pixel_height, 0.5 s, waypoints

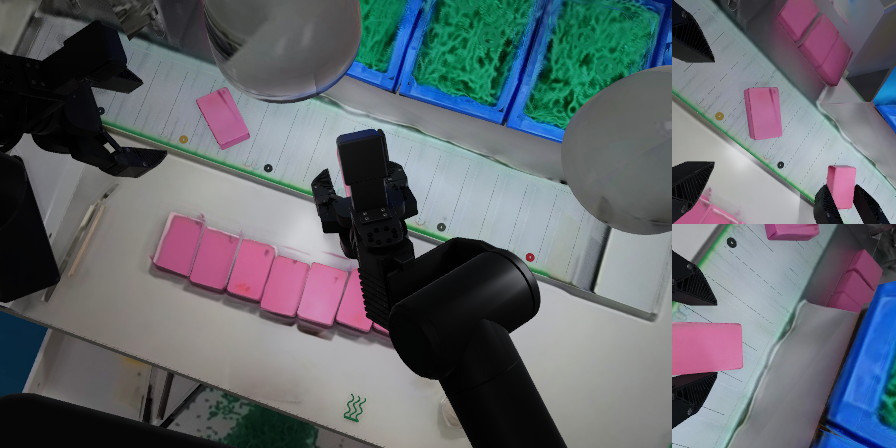R 28 980 280, -13 76 64, 98 -1 20, 62. L -217 922 325, 50 85 19, 35 0 -94, 89. Camera 998, 0 98 22, 100 0 0

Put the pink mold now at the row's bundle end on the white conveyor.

R365181047500495500505 L150122077500500500501
